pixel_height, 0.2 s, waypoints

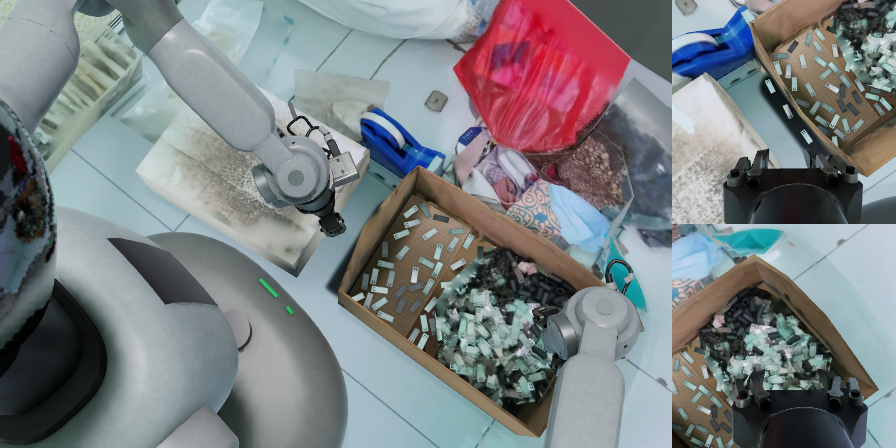R 353 1153 114, 7 100 2, 27 0 -96, 69. L -1 1185 342, 19 98 3, 37 -4 -93, 43. Camera 1355, 0 96 27, 100 0 0

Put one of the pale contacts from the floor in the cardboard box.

R544344202500501500501 L330235160500526496501
